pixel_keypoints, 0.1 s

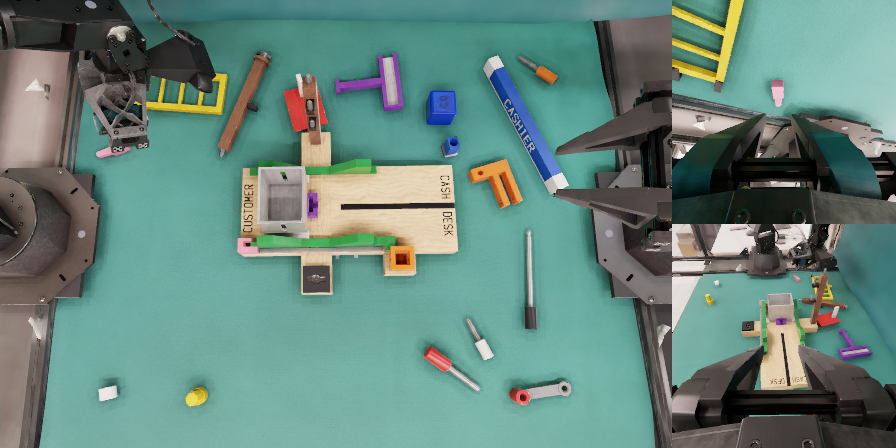R 229 -52 445, -93 0 38, 8 -98 20, 33. L -315 -141 650, -37 36 86, 38 90 -21, 26. Camera 673, 0 -22 -98

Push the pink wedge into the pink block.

R871412500732463499731381501 L226289469266387488256342490
